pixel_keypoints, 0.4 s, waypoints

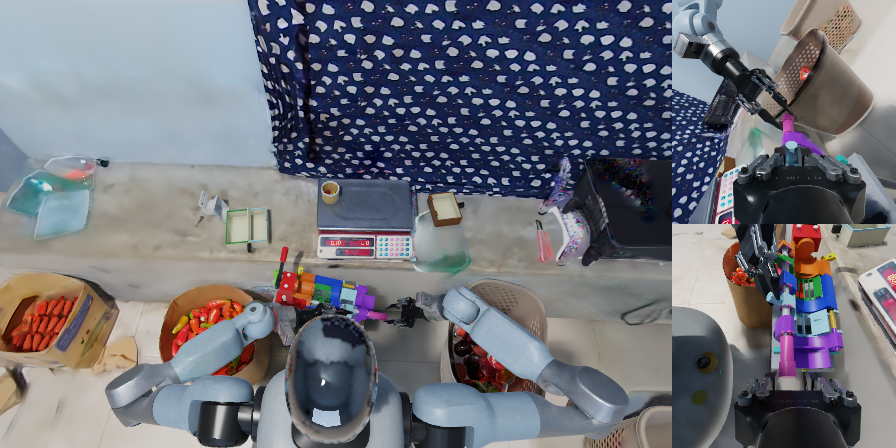R 166 299 1312, -59 27 76, 19 -87 45, 41. L 41 290 1284, 91 3 41, -24 86 45, 18. Camera 1334, 0 -52 -85

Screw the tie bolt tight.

R575650488547657502552624491 L478639500511641498514630502
